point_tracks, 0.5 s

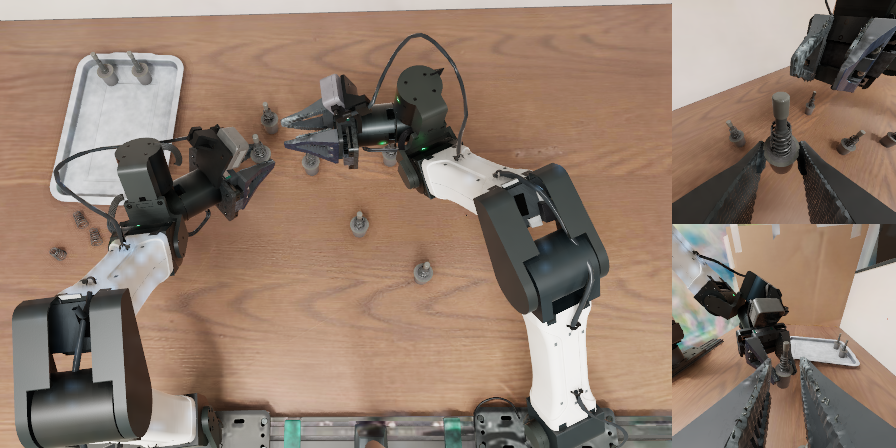R -62 -127 787, -99 11 -1, -11 -95 31, 31. L -115 -97 839, 73 -48 49, 65 70 -29, 26. Camera 895, -3 -33 -94
0: (376.9, 124.3, 0.788)
1: (293.6, 150.0, 0.779)
2: (290.5, 117.1, 0.795)
10: (190.3, 195.0, 0.779)
11: (268.5, 169.2, 0.832)
12: (249.5, 148.8, 0.845)

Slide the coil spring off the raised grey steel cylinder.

0: (371.5, 125.7, 0.797)
1: (288.8, 150.2, 0.789)
2: (286.3, 118.1, 0.805)
10: (188.1, 187.0, 0.771)
11: (265.0, 157.5, 0.823)
12: (250.1, 141.1, 0.832)
